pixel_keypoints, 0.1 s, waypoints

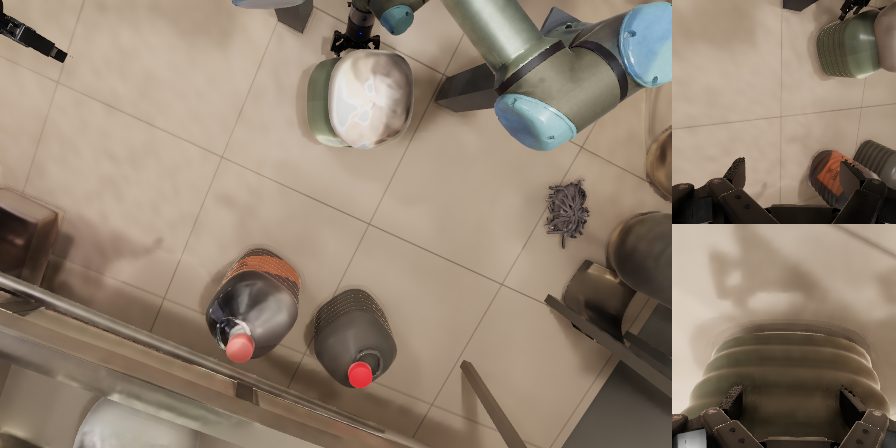R 51 -525 1337, -14 39 91, 99 5 13, 88. L -563 -341 813, 25 12 96, 84 46 -28, 87. Camera 1531, 5 22 -97

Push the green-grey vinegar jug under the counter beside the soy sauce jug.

R522216501499258500532263500 L153186500235257499198228501
